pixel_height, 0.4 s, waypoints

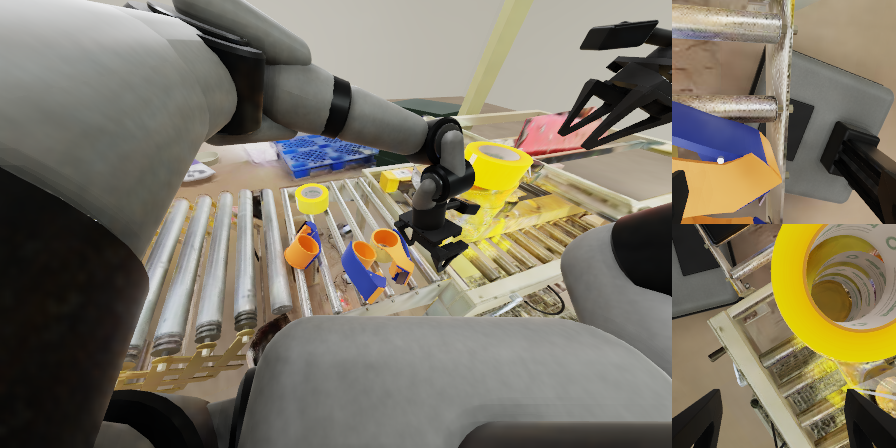R 405 99 326, -33 94 8, 24 0 97, 60. L 206 333 257, 24 96 -13, 34 -21 -92, 89. Base. Camera 452, 2 69 72, 100 -2 0

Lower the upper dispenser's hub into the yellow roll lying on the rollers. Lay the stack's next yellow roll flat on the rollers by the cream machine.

R527144329501501500501 L401247100494504519500 B499499499
